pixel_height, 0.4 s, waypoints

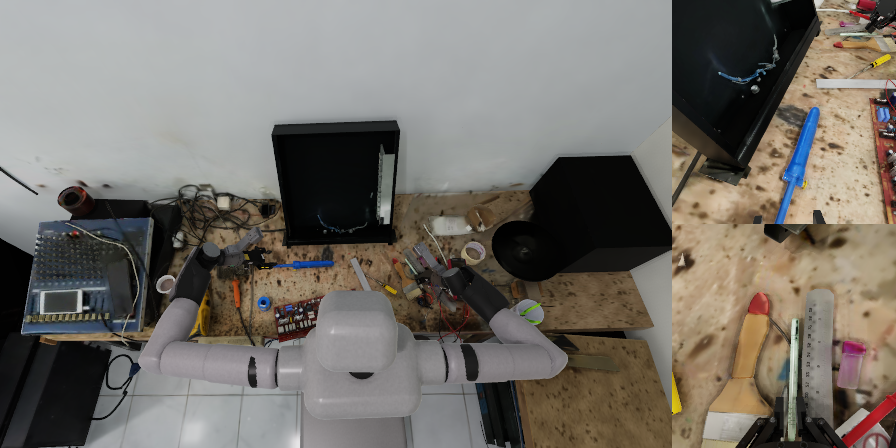R 310 1316 504, -25 88 40, 86 0 51, 10. L -268 1215 538, 63 72 30, 43 0 -90, 49. Camera 1345, -1 87 49, 100 2 0

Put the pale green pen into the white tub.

R418275025500500500501 L271258130500500500501
